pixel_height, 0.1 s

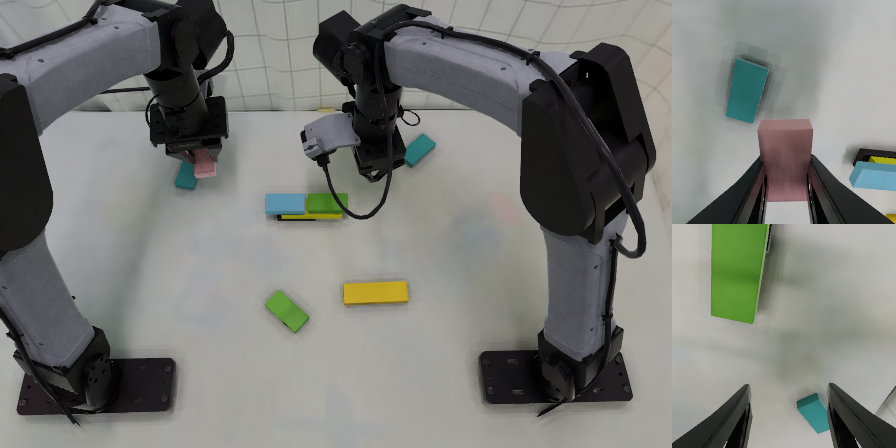R 59 638 408, 0 100 1, -26 -1 97, 54. L -193 627 410, 0 100 -1, 99 0 16, 30. Camera 716, 1 90 43, 100 -1 0

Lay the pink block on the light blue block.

R387145090504478501501 L223152109504504498470
